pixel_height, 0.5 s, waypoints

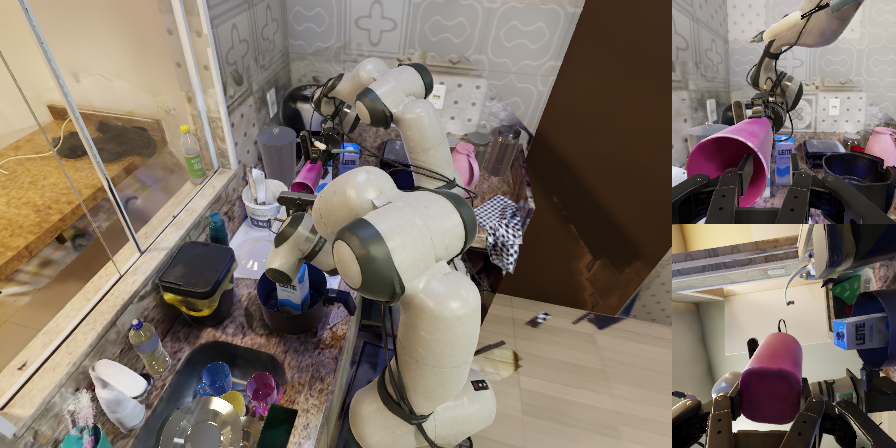R -67 692 1047, -25 0 -97, 13 99 -4, 58. L -59 691 934, 21 0 98, 98 0 -21, 42. Camera 1031, 0 66 75, 100 0 0

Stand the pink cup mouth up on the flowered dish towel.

R315171339500500500460 L315189338500496500458
